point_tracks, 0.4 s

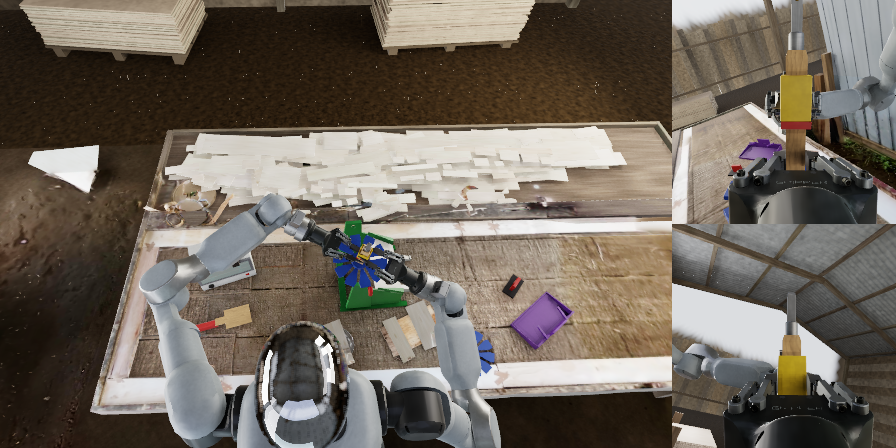R 80 81 1072, -85 -48 -19, 43 -86 27, 32. L 79 101 1137, 89 45 7, -42 87 -27, 22. Camera 1412, 2 -55 -84
0: (399.7, 272.4, 1.095)
1: (360.7, 261.0, 1.065)
2: (368.3, 244.6, 1.079)
10: (326.6, 239.9, 1.129)
11: (359.8, 264.3, 1.131)
12: (365.4, 251.8, 1.143)

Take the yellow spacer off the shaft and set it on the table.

0: (400.2, 272.1, 1.086)
1: (363.3, 255.4, 1.060)
2: (366.3, 249.1, 1.065)
10: (326.7, 239.9, 1.129)
11: (361.3, 261.0, 1.134)
12: (364.0, 255.0, 1.140)
